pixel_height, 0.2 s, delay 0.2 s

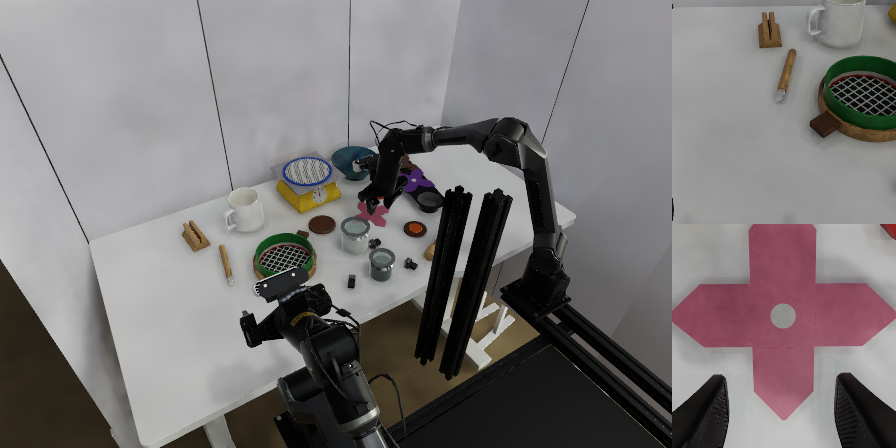R 115 799 989, -10 98 15, 85 0 52, 46. L -104 644 527, -44 48 75, 86 0 51, 100. Camera 848, 0 66 75, 100 0 0

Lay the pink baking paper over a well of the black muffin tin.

R378211033499501500499 L276305205
